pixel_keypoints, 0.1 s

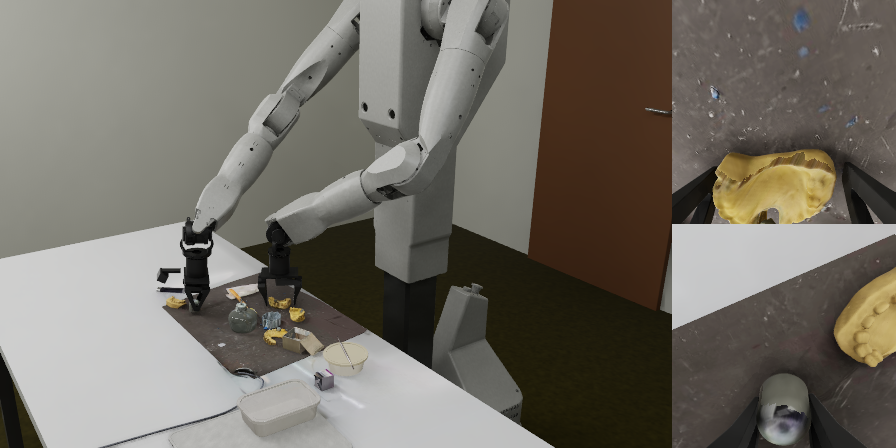R -384 220 1953, -8 94 32, -22 -33 92, 29. L -155 216 1991, 0 94 34, 100 -2 5, 74. Base. Head 0 57. Camera 901, 0 -94 -34

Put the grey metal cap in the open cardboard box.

R362543492361610489361603485 L445549500465607501428608500 B500500500 E500501
